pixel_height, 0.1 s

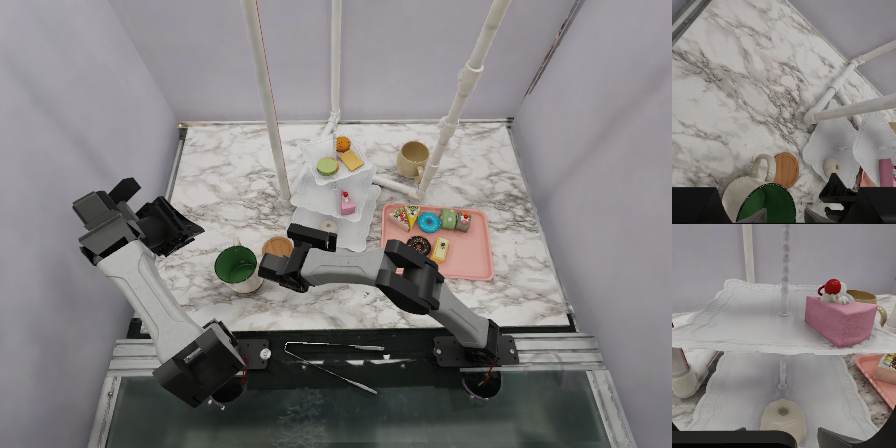R -37 889 460, 28 21 94, 96 -2 -28, 62. L -307 718 373, 22 69 69, 77 -56 32, 32. Camera 961, 0 87 49, 100 0 0

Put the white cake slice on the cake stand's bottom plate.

R331239078495496497499 L195235243500500500501
